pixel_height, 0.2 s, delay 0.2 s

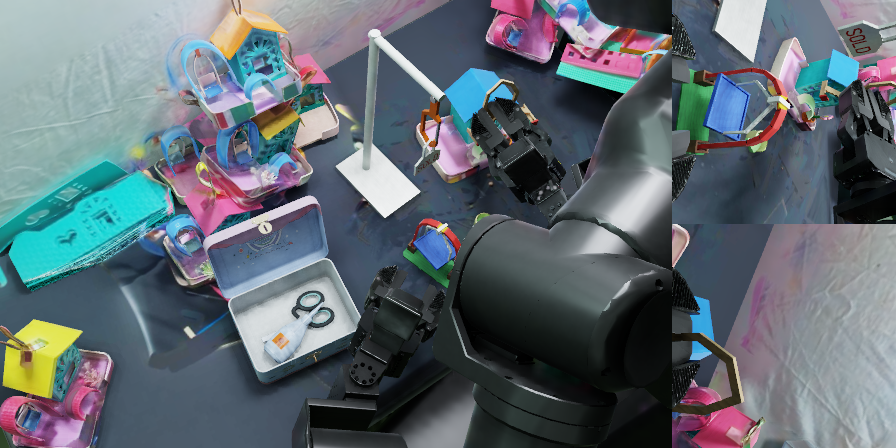R 239 944 692, -33 21 92, 78 -50 39, 6. L 116 997 425, 40 44 80, 87 8 -48, 35. Camera 1084, 0 89 46, 100 0 0

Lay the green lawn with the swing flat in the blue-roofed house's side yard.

R490113139500500500494 L430287074509497489501
